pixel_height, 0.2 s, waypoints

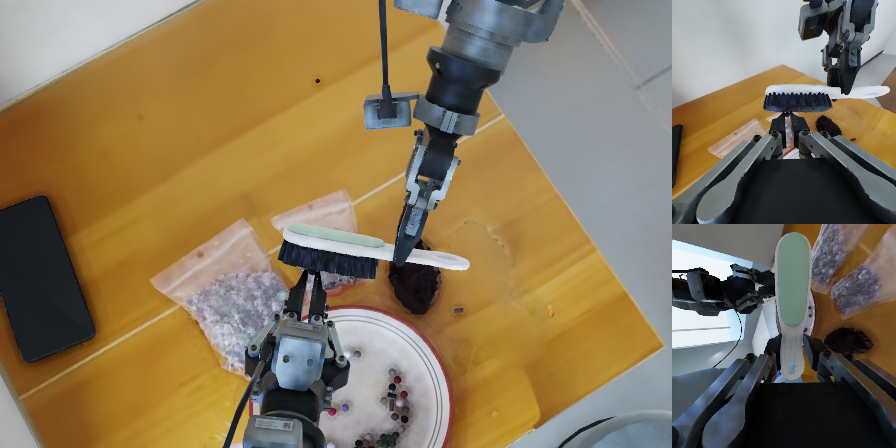R 62 1013 269, -29 52 -80, 7 85 53, 31. L -24 1025 244, 11 47 88, 99 0 -12, 7. Camera 1139, 0 96 28, 100 0 0

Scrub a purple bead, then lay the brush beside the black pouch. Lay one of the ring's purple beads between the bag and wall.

R403250126500499500469 L311279114500500500494
